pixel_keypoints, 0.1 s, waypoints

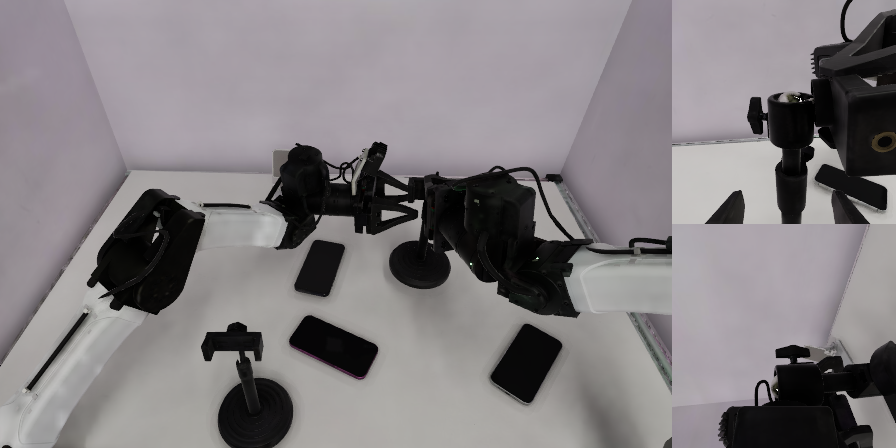R 147 -51 683, -22 -51 83, 8 84 54, 35. L 125 -35 746, 98 6 -17, -17 65 -74, 52. Camera 676, 1 -75 -67

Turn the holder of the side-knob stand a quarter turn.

R630512500596436509594464492 L520474498590500503591463499
